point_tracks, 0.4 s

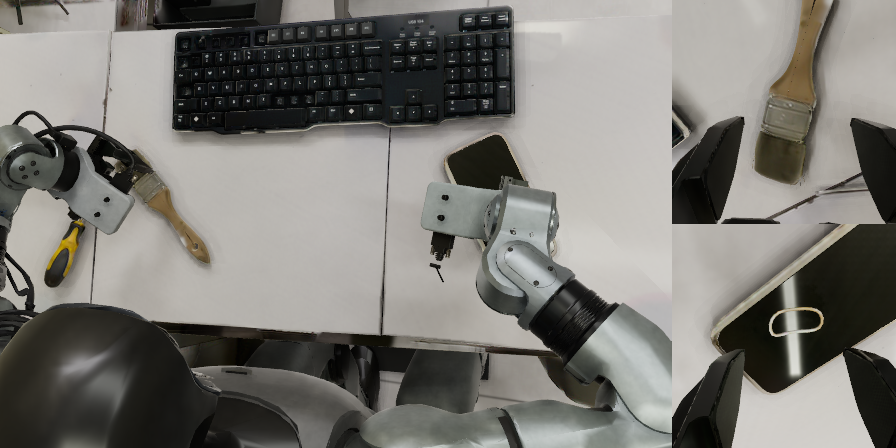R 188 0 767, 15 2 99, 23 -97 -1, 54. L -259 -41 884, 45 19 87, -58 80 13, 62. Camera 848, -23 -7 -97
0: (519.2, 221.7, 0.648)
1: (499.2, 257.1, 0.767)
2: (514.9, 191.4, 0.766)
10: (55.0, 167.4, 0.779)
11: (113.8, 217.6, 0.889)
12: (149.0, 165.4, 0.879)

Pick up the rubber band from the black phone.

0: (513.6, 216.0, 0.655)
1: (499.6, 254.5, 0.773)
2: (512.6, 188.6, 0.773)
10: (61.4, 161.9, 0.782)
11: (113.8, 211.3, 0.894)
12: (152.6, 163.4, 0.883)
